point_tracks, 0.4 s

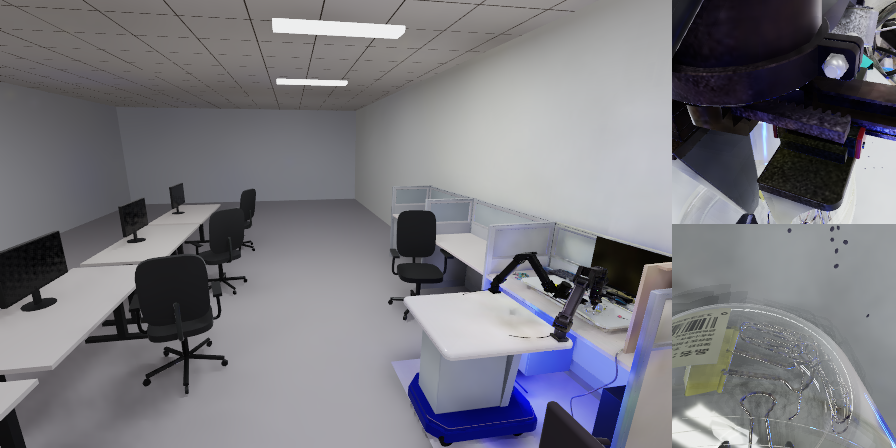R 1667 541 2063, -2 98 19, -50 15 -85, 20. L 1621 499 2058, 97 24 -3, -8 20 -98, 0. Camera 1122, 0 -97 -24
0: (596.2, 289.9, 2.040)
1: (592.4, 306.3, 2.080)
2: (593.6, 308.6, 2.046)
10: (568.1, 296.5, 2.062)
11: (587.6, 301.8, 2.048)
12: (585.5, 300.4, 2.068)

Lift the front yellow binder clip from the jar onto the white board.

0: (595.7, 292.2, 2.046)
1: (591.7, 308.5, 2.085)
2: (592.9, 310.8, 2.051)
10: (567.3, 298.2, 2.066)
11: (586.5, 304.2, 2.053)
12: (584.5, 302.7, 2.072)
